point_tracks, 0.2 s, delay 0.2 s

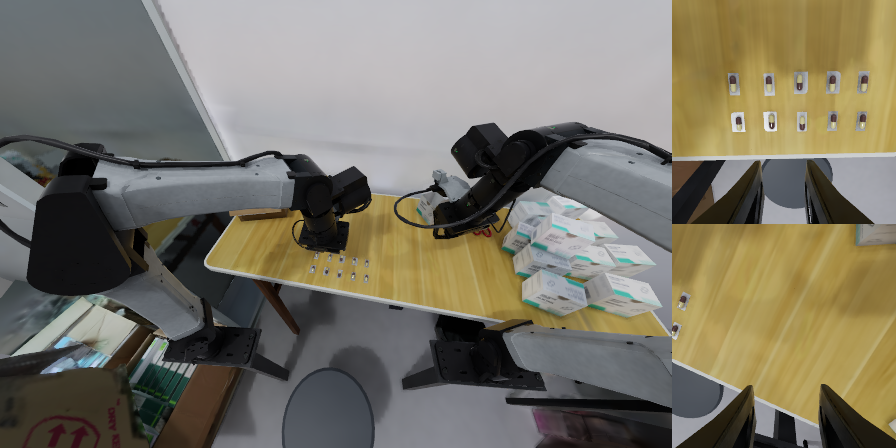R 253 17 476, -4 46 89, 96 -23 16, 42. L -18 62 519, 9 50 86, 98 11 -17, 29. Camera 553, -4 -65 -76
0: (479.7, 203.1, 0.369)
1: (433.6, 234.7, 0.471)
2: (457.0, 228.3, 0.481)
10: (321.9, 225.0, 0.415)
11: (338.5, 249.8, 0.515)
12: (319.6, 247.3, 0.523)

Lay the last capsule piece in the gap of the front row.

10: (318.0, 222.5, 0.407)
11: (335.2, 245.9, 0.510)
12: (315.7, 243.0, 0.517)
